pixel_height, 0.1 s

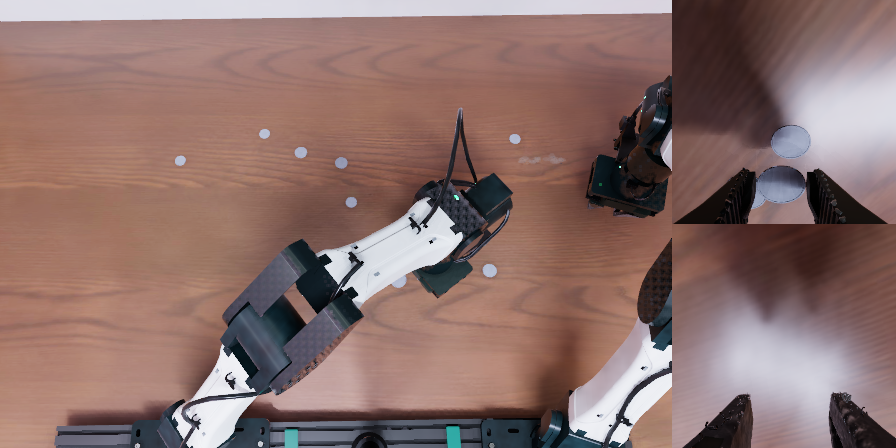R 396 851 327, -1 100 -2, 95 0 -32, 38. L 111 868 226, 1 100 -1, 60 -1 -80, 21. Camera 906, -4 94 33, 100 4 0

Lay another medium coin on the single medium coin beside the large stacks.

R605205055500500500501 L427273034500500501490
